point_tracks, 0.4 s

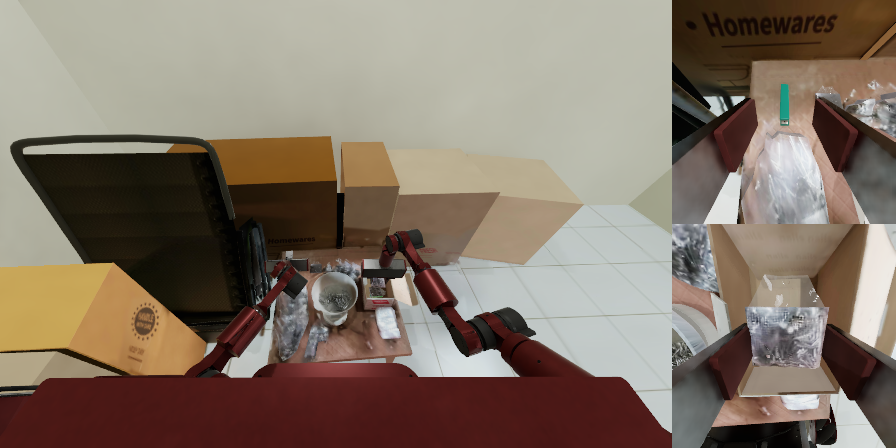R 178 236 955, 0 60 80, 100 2 -1, 53. L -188 170 984, -5 10 99, 100 -4 5, 46. Base. Camera 949, 0 -71 -70
0: (383.2, 267.4, 0.859)
1: (369.7, 280.3, 0.955)
2: (387.3, 280.6, 0.954)
10: (287.7, 265.6, 0.865)
11: (300.0, 263.2, 0.985)
12: (284.5, 263.8, 0.982)
base: (0.000, 0.000, 0.000)

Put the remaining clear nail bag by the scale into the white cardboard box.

0: (382.4, 278.9, 0.890)
1: (370.1, 290.2, 0.986)
2: (385.8, 290.5, 0.986)
10: (287.6, 265.6, 0.865)
11: (299.8, 263.1, 0.985)
12: (284.7, 263.8, 0.982)
